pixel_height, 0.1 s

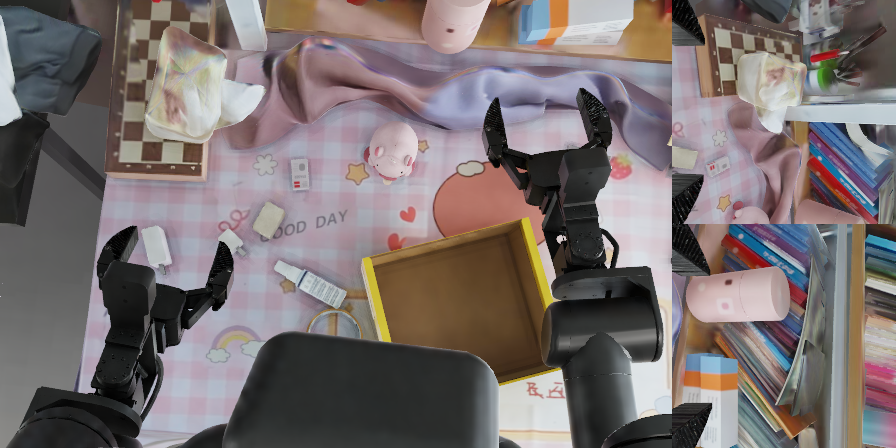R 264 1064 350, -11 28 95, 99 -2 12, 105. L -197 1053 158, 15 58 80, 98 -1 -18, 105. Camera 1263, 0 99 16, 100 0 0

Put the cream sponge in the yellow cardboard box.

R529094197499499499472
